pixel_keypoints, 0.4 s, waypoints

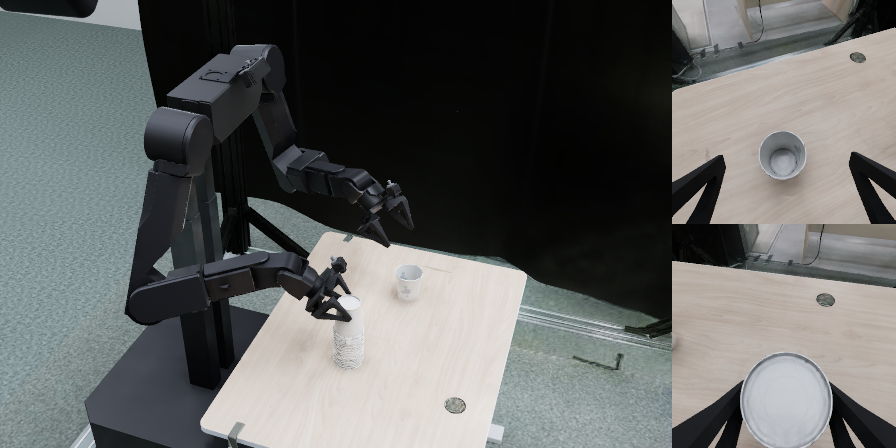R 29 195 1752, 81 54 21, -16 56 -81, 60. L 159 26 1947, 62 77 -11, -65 43 -62, 98. Camera 1309, 0 -83 -56

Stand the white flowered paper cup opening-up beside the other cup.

R470575493515602492510632495 L532462500547532499576500501
